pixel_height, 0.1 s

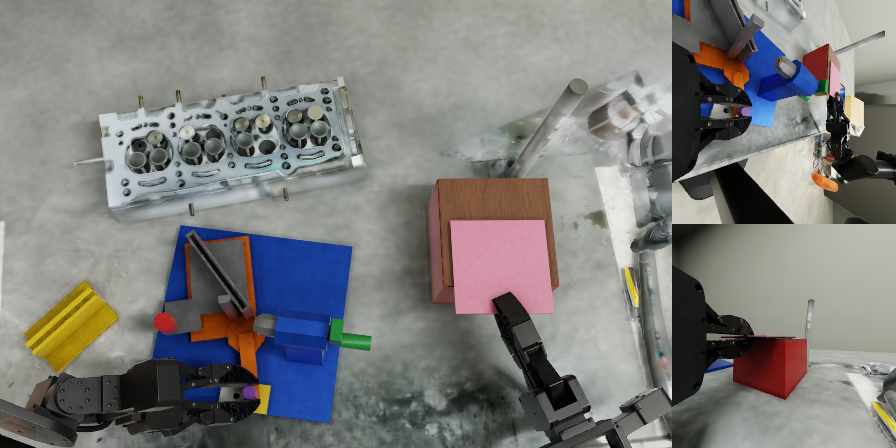R 214 880 188, -39 0 92, 0 100 0, 5. L -116 938 83, 76 64 9, 12 0 -99, 18. Camera 993, 0 95 32, 100 0 0

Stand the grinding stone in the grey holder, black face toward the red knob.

R507305121500500500495 L247393054500499500516
